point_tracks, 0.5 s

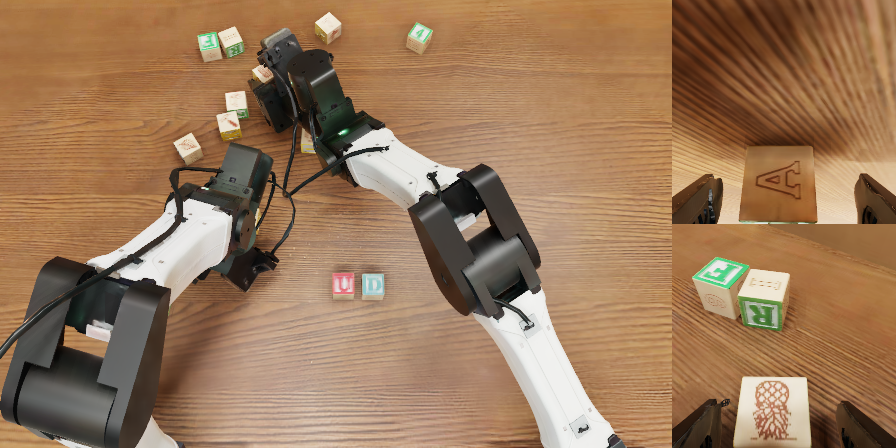R -100 -224 998, -53 -52 67, 80 -56 20, 54. L -209 19 912, -47 4 88, -49 82 -30, 59. Camera 892, 1 -33 -94
0: (309.9, 108.0, 0.917)
1: (249.7, 89.3, 0.990)
2: (289.9, 64.1, 1.005)
10: (211.8, 235.3, 0.806)
11: (169.8, 261.4, 0.900)
12: (201.4, 214.8, 0.924)

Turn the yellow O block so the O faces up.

0: (309.4, 107.6, 0.916)
1: (264.0, 79.8, 0.994)
2: (274.8, 73.0, 0.998)
10: (211.9, 235.3, 0.806)
11: (169.7, 261.7, 0.900)
12: (201.7, 214.5, 0.924)
